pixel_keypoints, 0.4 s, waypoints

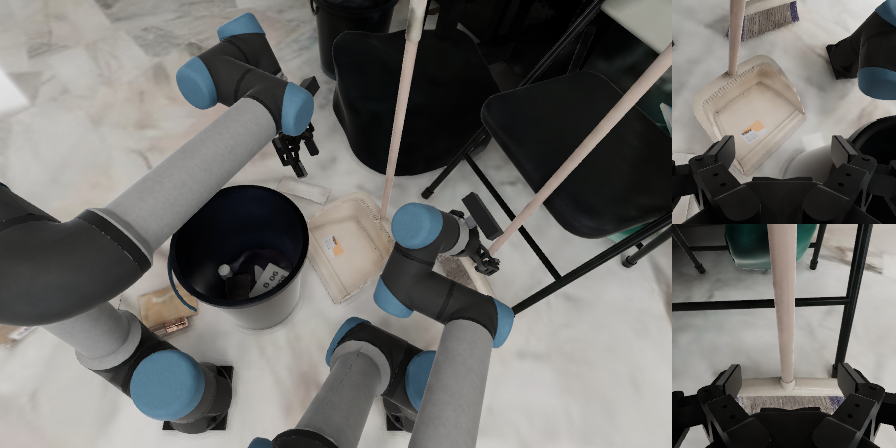R 319 46 835, 67 16 72, 34 80 -49, 85. L -60 -132 837, 39 75 53, -24 64 -73, 85. Camera 992, 2 -51 -86

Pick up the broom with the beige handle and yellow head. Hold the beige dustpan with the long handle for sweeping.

R622521500634502500659562500 L493336583508423565535386529
